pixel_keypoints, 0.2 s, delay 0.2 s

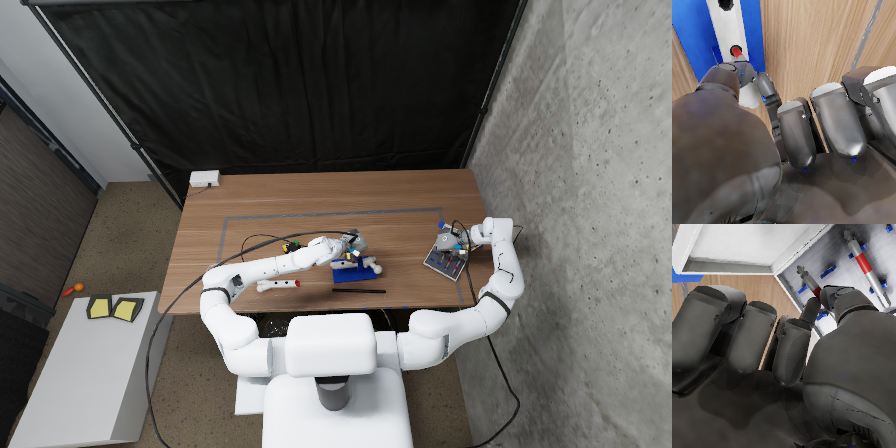R 463 124 1491, 31 32 89, 83 37 -42, 4, tips -55 -157 226, -54 -168 228, -30 -144 134, -9 -147 131, 10 -154 123. L 73 131 1421, -19 40 90, 60 -67 43, 5, tips -55 160 219, -55 175 221, -30 153 127, -9 155 123, 10 161 115. Camera 1392, -1 -54 -84

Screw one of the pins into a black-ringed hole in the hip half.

R607532500606543498610544502t500500500 L523535499519547498516549503t500500500
